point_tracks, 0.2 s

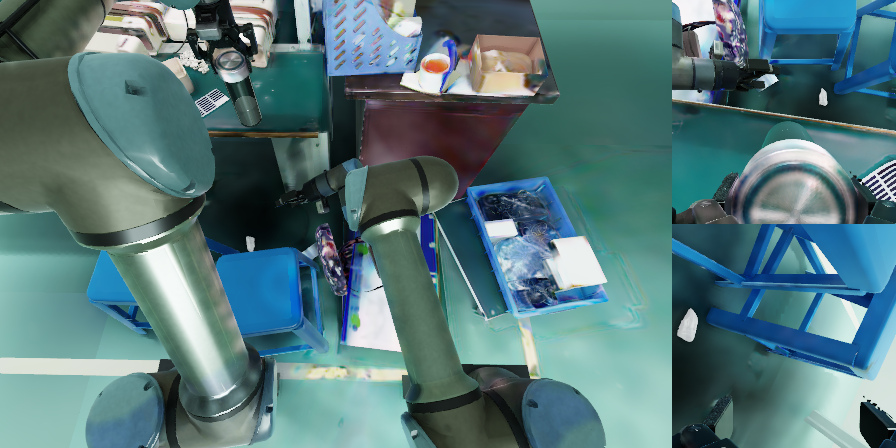R -189 -72 1169, -82 33 46, -47 7 -88, 87. L -247 -373 776, 1 41 91, -99 12 -4, 76. Camera 1531, -1 -41 -91
0: (310.1, 191.9, 1.114)
1: (292.7, 204.0, 1.217)
2: (274.7, 204.5, 1.122)
10: (215.8, 19.7, 0.666)
11: (213.2, 70.9, 0.774)
12: (253.2, 67.1, 0.777)

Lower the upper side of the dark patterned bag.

0: (310.1, 191.9, 1.114)
1: (292.7, 204.0, 1.217)
2: (274.7, 204.4, 1.122)
10: (211.4, 19.7, 0.660)
11: (218.0, 70.5, 0.769)
12: (241.2, 68.3, 0.771)
